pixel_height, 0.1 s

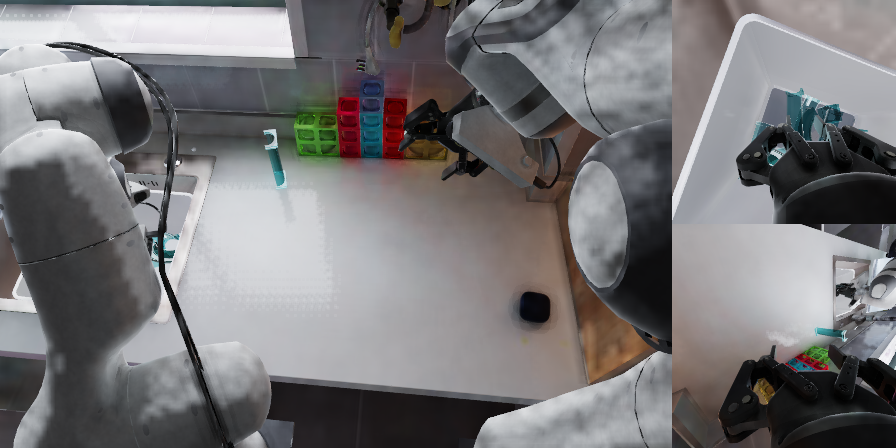R 99 717 569, -57 82 6, -78 -56 26, 88. L -507 1017 520, -2 92 -39, -98 -10 -17, 45. Camera 1117, -5 84 53, 100 6 0

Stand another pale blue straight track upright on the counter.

R422163401 L135291075504501495501
